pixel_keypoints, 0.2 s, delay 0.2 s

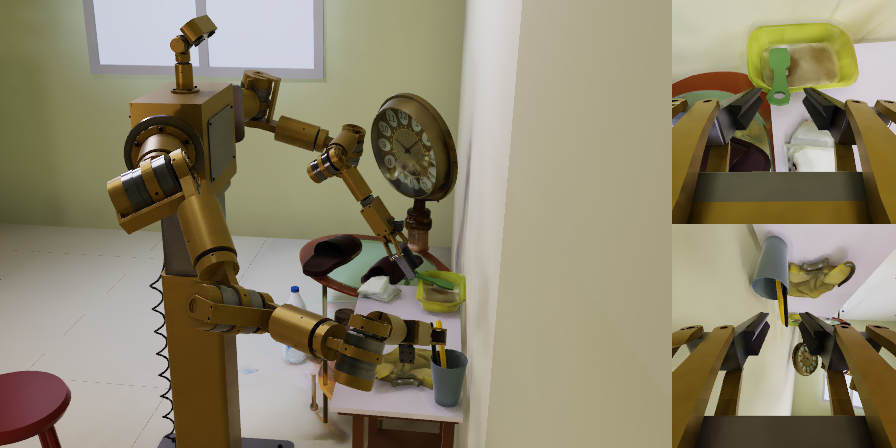R 176 224 1447, 34 19 92, -94 -1 34, 39. L 215 128 2031, 55 82 12, -28 32 -90, 55. Camera 899, 0 -94 -34

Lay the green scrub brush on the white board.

R573664500605669499572667501 L553515500576571511578566490
